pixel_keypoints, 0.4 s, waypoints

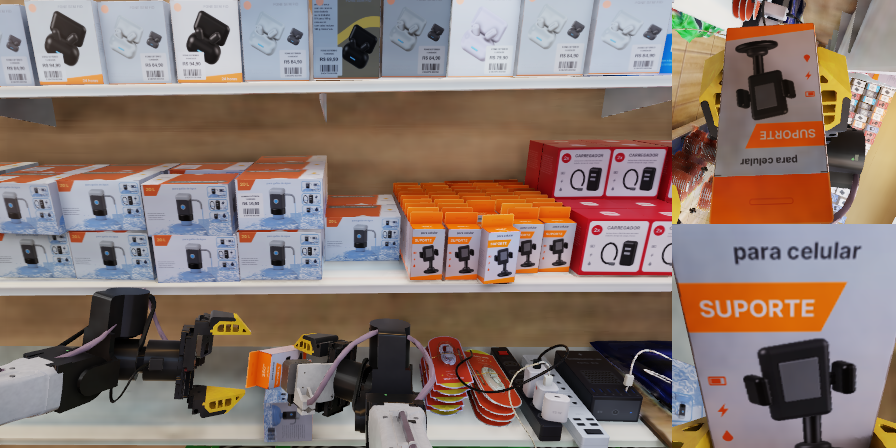R -60 231 701, -81 -4 59, 10 -99 8, 51. L -146 210 651, 96 11 25, 10 -99 5, 85. Camera 577, 0 -96 -26

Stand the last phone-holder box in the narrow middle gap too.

R558726462488704459493675463 L305706479394659521378758540
